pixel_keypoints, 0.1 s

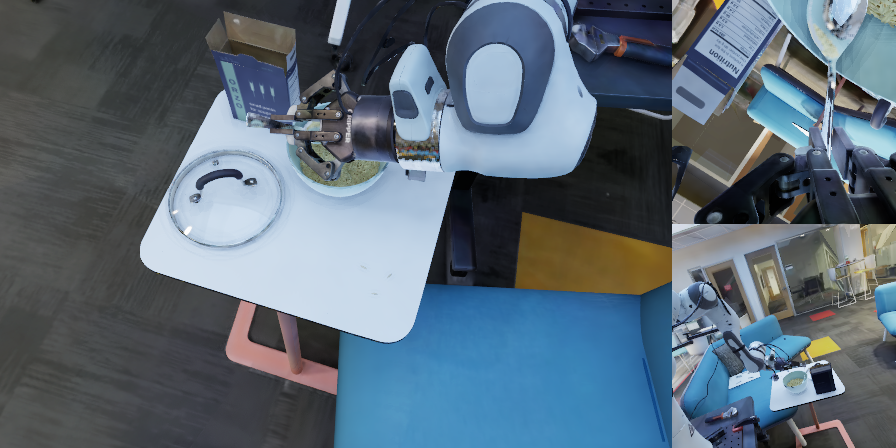R -69 -128 566, -88 -14 45, -8 99 14, 10. Camera 573, 1 -45 -89

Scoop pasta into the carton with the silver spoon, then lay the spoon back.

R527365510444345509443369507
